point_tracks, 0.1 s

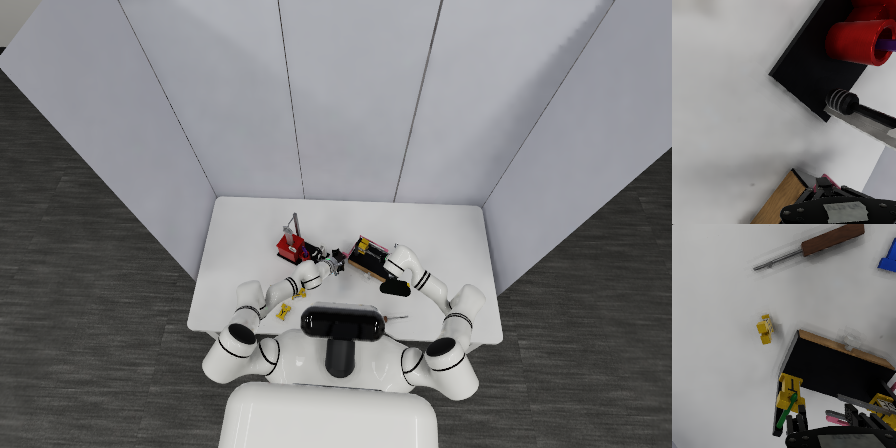R 204 133 1398, 9 7 99, -99 -13 10, 50. L 27 134 1523, 33 -11 94, -25 -97 -2, 0. Camera 1458, 0 -48 -88
0: (393.6, 261.3, 1.278)
1: (401.3, 261.7, 1.394)
2: (382.3, 259.0, 1.401)
10: (332.3, 263.9, 1.411)
11: (342.1, 255.2, 1.523)
12: (343.3, 260.1, 1.523)

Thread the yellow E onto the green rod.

0: (394.3, 251.8, 1.288)
1: (395.2, 251.0, 1.411)
2: (377.1, 255.0, 1.403)
10: (332.3, 263.9, 1.410)
11: (342.0, 255.2, 1.523)
12: (343.2, 260.1, 1.523)
